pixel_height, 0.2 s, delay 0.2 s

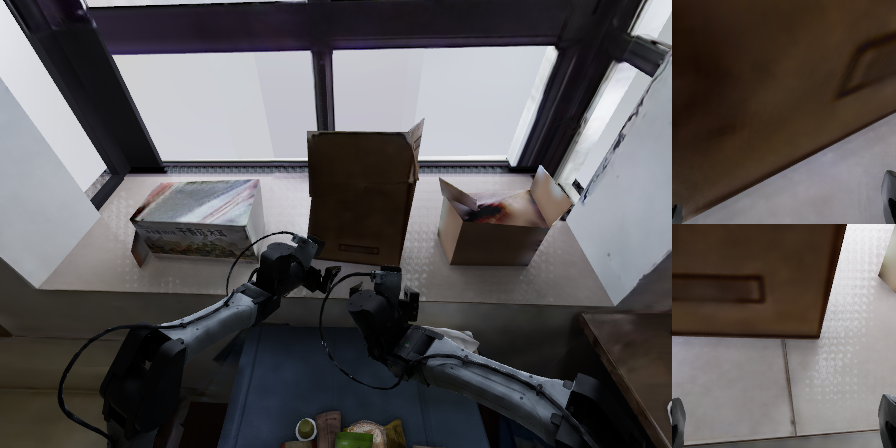R 85 640 441, 12 35 93, 99 -1 -12, 98. L -62 686 564, 58 38 72, 78 -1 -62, 98. Camera 717, -3 70 72, 100 4 0

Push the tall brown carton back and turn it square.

R383288078500500500501 L321259035501500499501
